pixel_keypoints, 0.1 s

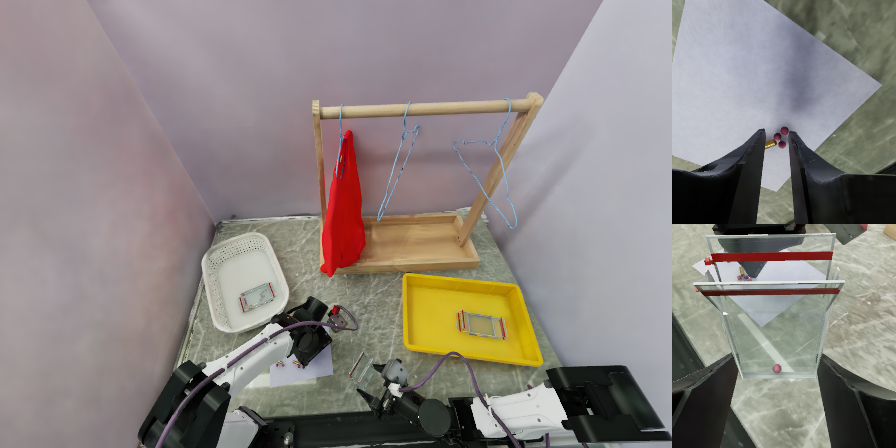R 81 390 697, -78 -29 55, 59 -63 50, 66. L -83 379 805, 19 50 84, 63 60 -50, 19. Camera 893, -3 -66 -75

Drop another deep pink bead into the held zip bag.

R576777500524750505540711496 L458690506476711497466690504
